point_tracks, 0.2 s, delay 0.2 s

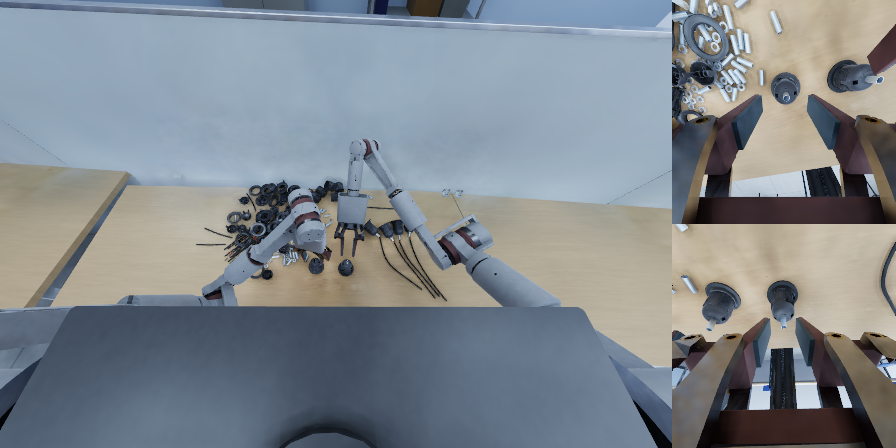R 38 89 697, -6 91 40, 100 8 -4, 29. L -72 110 687, -1 50 87, 97 22 -11, 51. Base. Head 0 60. Camera 744, 1 -49 -87
0: (351.1, 217.1, 0.648)
1: (340.3, 250.6, 0.698)
2: (355.4, 251.9, 0.696)
10: (310.1, 242.5, 0.583)
11: (324.1, 261.0, 0.683)
12: (303.0, 255.6, 0.691)
base: (0.000, 0.000, 0.000)
head: (0.000, 1.047)

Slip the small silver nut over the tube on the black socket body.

0: (348.7, 212.3, 0.655)
1: (338.0, 244.1, 0.714)
2: (352.8, 245.8, 0.710)
10: (306.6, 238.3, 0.574)
11: (321.8, 258.6, 0.672)
12: (300.6, 252.2, 0.683)
head: (0.000, 1.046)
